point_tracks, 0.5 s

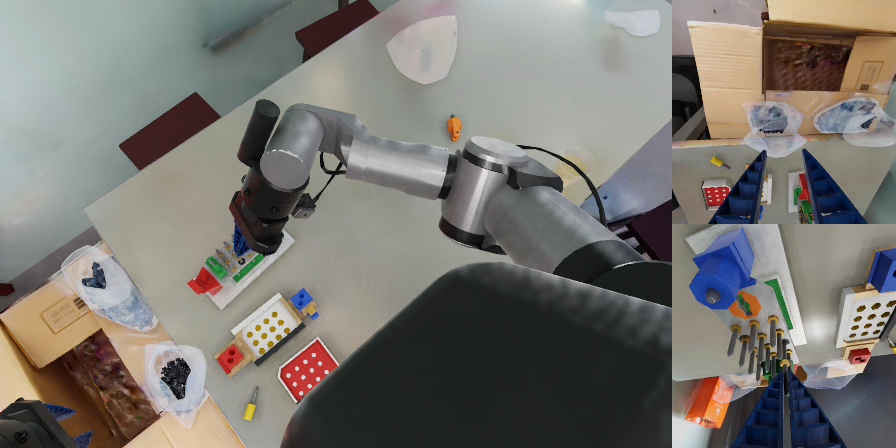R -177 50 799, -43 57 70, 51 79 -34, 4. L -373 289 634, -6 22 97, -71 -70 12, 35. Camera 886, 0 -36 -93
0: (258.8, 212.3, 0.715)
1: (236.0, 245.8, 0.804)
2: (241.8, 256.7, 0.795)
10: (25.6, 446.8, 0.517)
11: (65.8, 410.1, 0.637)
12: (90.0, 438.6, 0.631)

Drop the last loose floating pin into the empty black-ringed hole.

0: (259.3, 212.5, 0.717)
1: (234.7, 242.5, 0.808)
2: (244.1, 260.1, 0.795)
10: (25.6, 446.8, 0.517)
11: (65.9, 410.3, 0.637)
12: (89.8, 438.5, 0.631)
